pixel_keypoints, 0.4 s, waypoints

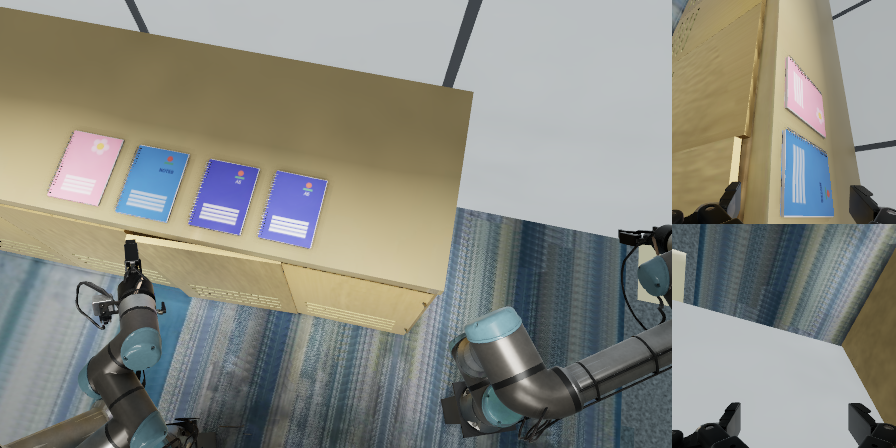R 783 21 1430, -7 -14 99, -99 9 -6, 87. L -485 76 1306, -34 -58 74, 12 -81 -58, 88. Camera 1753, 0 -35 -94

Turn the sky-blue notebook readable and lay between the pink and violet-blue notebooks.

R828523500819509500777514500 L300600499296525501299574498
